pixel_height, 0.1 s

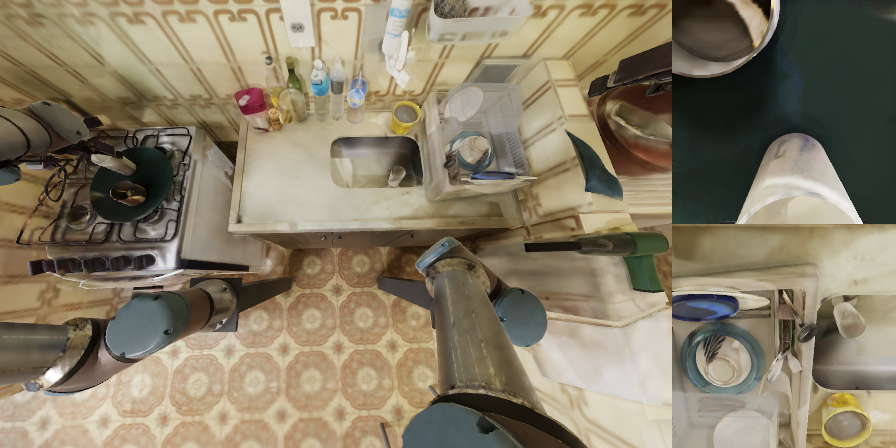R 442 231 274, 0 89 46, -100 1 -1, 88. L -762 566 375, -1 96 27, -100 -1 -3, 63. Camera 857, 1 97 24, 100 -1 0

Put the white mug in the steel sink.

R620088626500500500501 L108155295499500500460
